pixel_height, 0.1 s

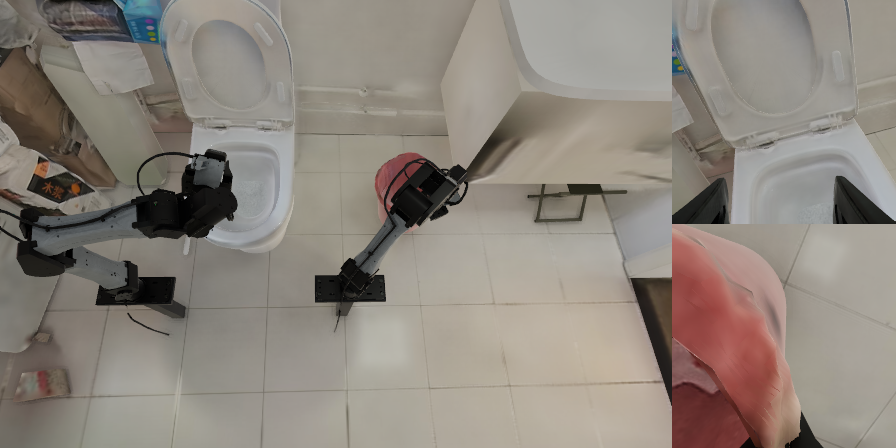R 377 1192 548, 7 99 12, 42 8 -91, 3. L -243 779 468, 3 26 97, 97 24 -9, 52. Camera 1505, 5 92 38, 100 -5 0

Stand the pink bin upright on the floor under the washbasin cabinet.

R436219270494508512497 L214163726500500500501
